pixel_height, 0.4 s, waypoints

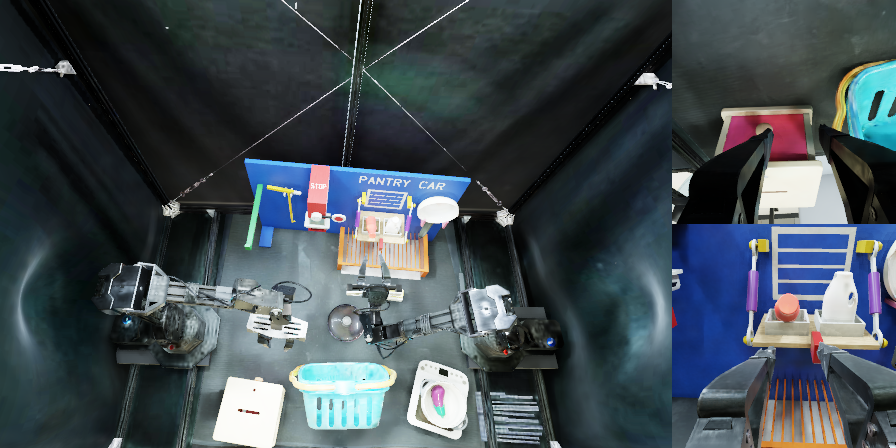R 154 1036 411, 2 -14 99, 100 -4 -2, 32. L -110 1111 175, -4 97 -25, 99 0 -14, 35. Camera 1244, 4 89 45, 100 -5 0

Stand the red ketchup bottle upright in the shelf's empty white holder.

R372252219508500503501 L266359116477499505501
